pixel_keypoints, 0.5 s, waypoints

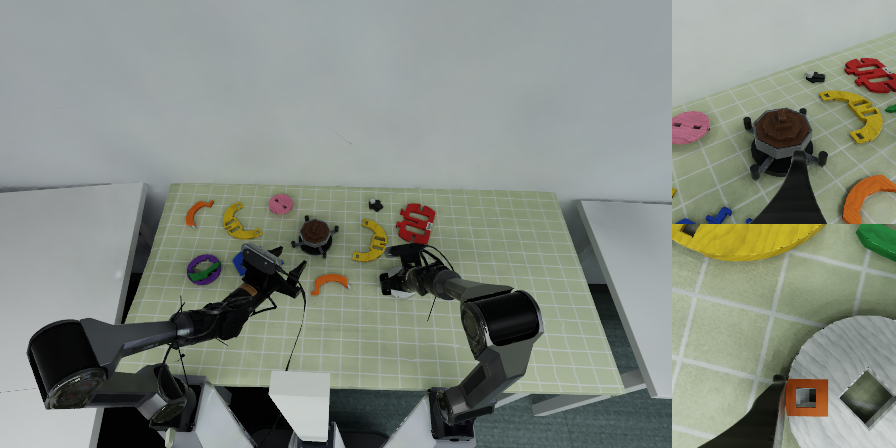R 177 153 1019, -9 18 98, 98 -15 12, 89. L -105 80 870, 50 -46 73, 84 47 -28, 61. Camera 944, 2 -55 -83

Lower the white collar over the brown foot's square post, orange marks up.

R574565470548572475573564472 L421598500468564501442540499
